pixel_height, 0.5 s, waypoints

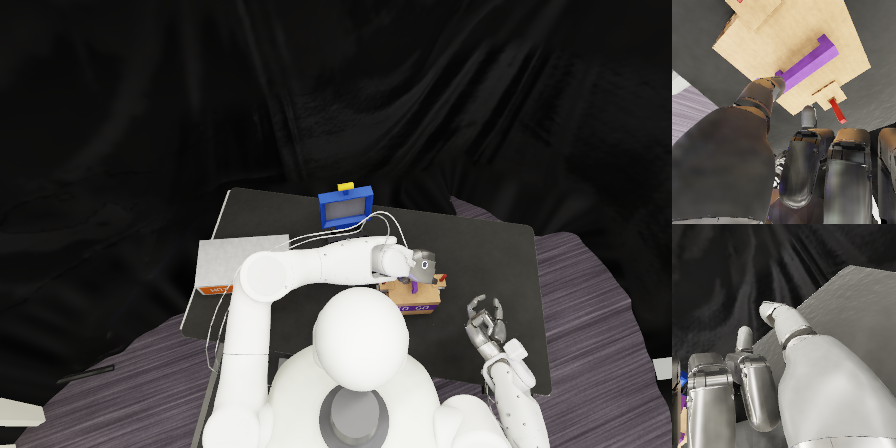R 447 1052 328, 36 -26 90, 91 -10 -39, 22, tips -40 -82 201, -38 -112 199, -23 -72 106, -6 -78 95, 15 -80 89. L 236 1037 384, 5 97 24, 99 -7 10, 32, tips -46 78 199, -43 120 199, -18 76 104, 0 81 93, 21 83 87. Camera 1243, 0 88 48, 100 0 0

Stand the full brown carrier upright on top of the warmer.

R489299191500500500502t500499500i500501500 L414280164508507509503t500500500i500500500r500500500l500500500
